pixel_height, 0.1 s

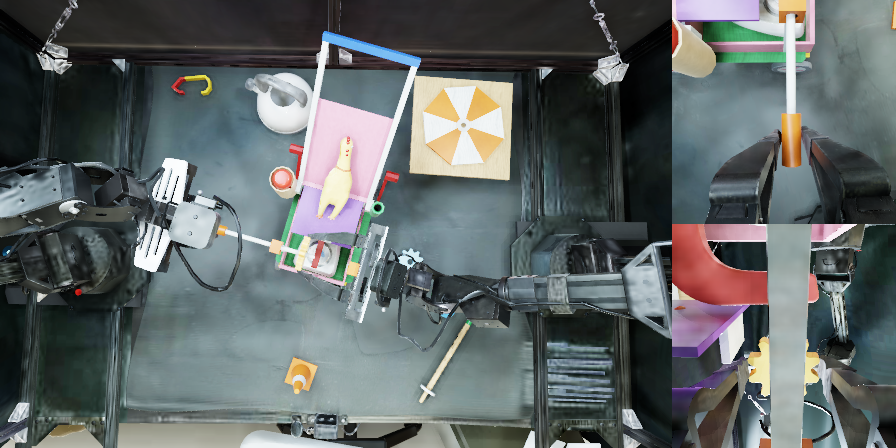R -31 643 4, -96 2 28, -28 0 -96, 50. L -182 635 47, 47 87 -14, -26 -1 -97, 14. Camera 855, 2 100 8, 100 -2 0

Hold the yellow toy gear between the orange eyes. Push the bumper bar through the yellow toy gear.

R309256212500500500486 L216229223501500499486
